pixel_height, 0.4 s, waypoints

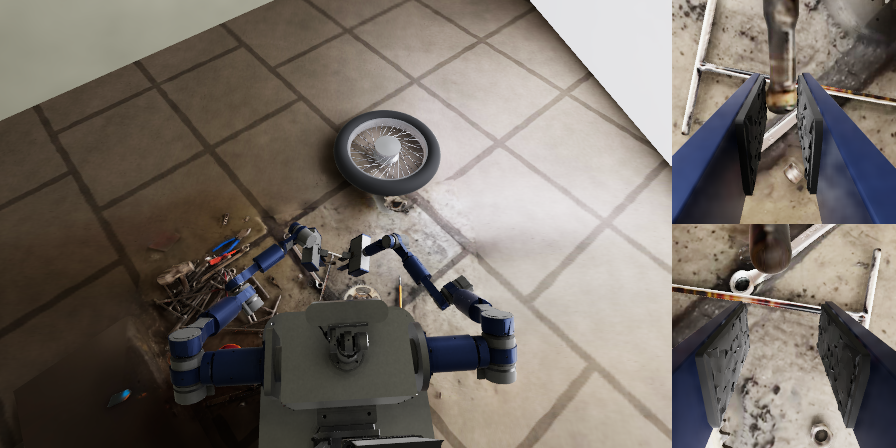R 24 1457 614, -55 83 6, 9 -1 100, 35. L -58 1438 614, 29 96 -1, -5 0 -100, 15. Camera 1600, 0 87 49, 100 0 0

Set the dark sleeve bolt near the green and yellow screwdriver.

R341264146500499500501 L323261169500504499485
